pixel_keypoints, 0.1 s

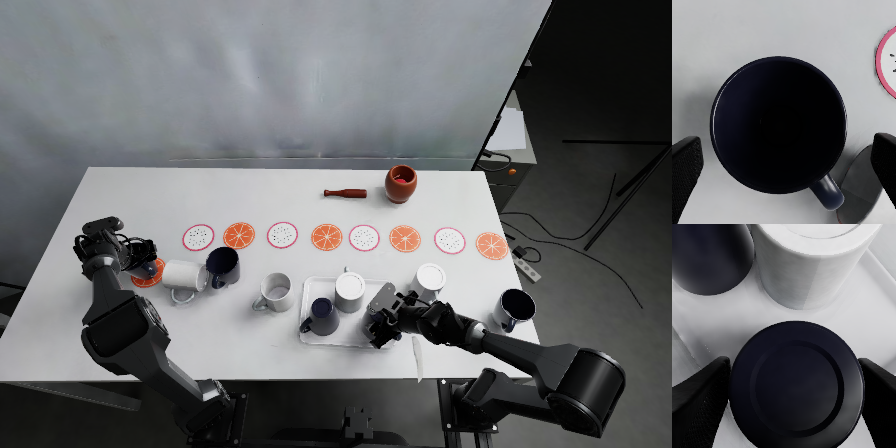R 108 232 885, -42 17 89, 64 -64 42, 72. L -539 90 929, -18 11 98, 94 -29 20, 99. Camera 952, 0 -55 -84

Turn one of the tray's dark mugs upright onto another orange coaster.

R575629445537635459549613442 L290557468336539471287568476
